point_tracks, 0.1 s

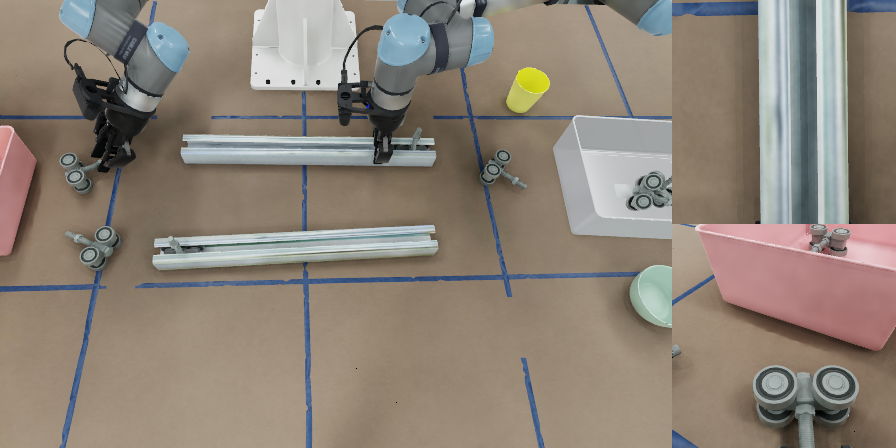R -493 -133 904, -65 61 46, -50 -80 34, 39. L 91 -163 953, -5 42 91, -2 -91 42, 54. Camera 814, 5 -42 -91
0: (125.0, 119.5, 0.848)
1: (105.0, 171.1, 0.894)
2: (96.3, 150.2, 0.914)
10: (385.9, 114.8, 0.844)
11: (376.4, 136.1, 0.968)
12: (378.3, 164.2, 0.937)

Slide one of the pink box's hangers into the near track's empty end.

0: (123.9, 120.5, 0.850)
1: (101.0, 165.0, 0.901)
2: (98.1, 157.9, 0.908)
10: (386.0, 114.8, 0.844)
11: (376.9, 143.6, 0.960)
12: (377.8, 156.4, 0.946)
